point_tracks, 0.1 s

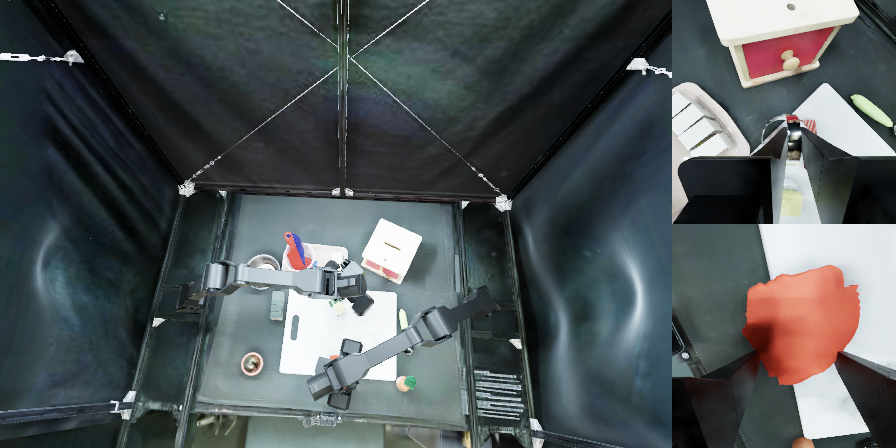R 29 456 1122, 2 40 92, 26 -89 38, 65. L 65 197 1160, 49 11 86, 65 61 -45, 9. Camera 1243, -1 -40 -92
0: (346.0, 373.0, 1.012)
1: (342.1, 388.8, 1.106)
2: (349.0, 359.7, 1.138)
10: (338.0, 288.2, 1.056)
11: (359.7, 289.9, 1.153)
12: (353.5, 283.6, 1.167)

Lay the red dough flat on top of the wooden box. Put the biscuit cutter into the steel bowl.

0: (346.1, 372.9, 1.004)
1: (342.2, 387.9, 1.099)
2: (348.8, 360.4, 1.129)
10: (337.6, 287.4, 1.044)
11: (359.0, 288.5, 1.142)
12: (354.0, 283.4, 1.153)
